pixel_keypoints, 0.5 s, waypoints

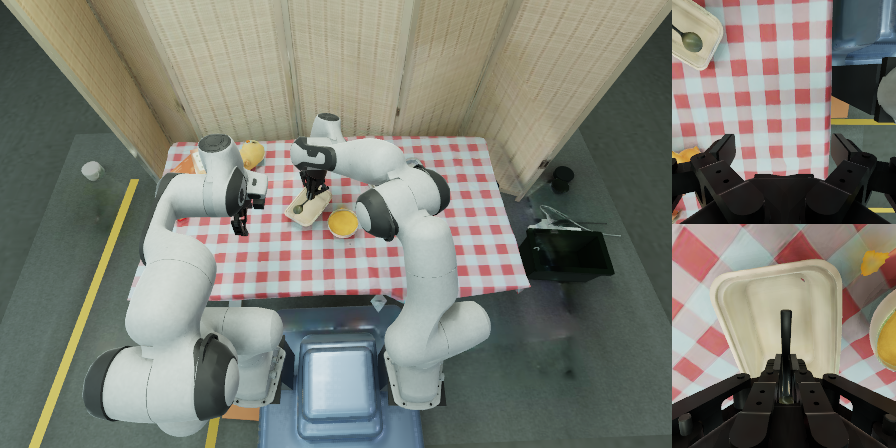R -94 -109 1369, -22 68 70, 75 58 -33, 6. L -260 -12 1074, 0 50 87, -1 87 -50, 85. Camera 1246, -1 -48 -88

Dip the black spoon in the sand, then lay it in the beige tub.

R482430532475465529478467532
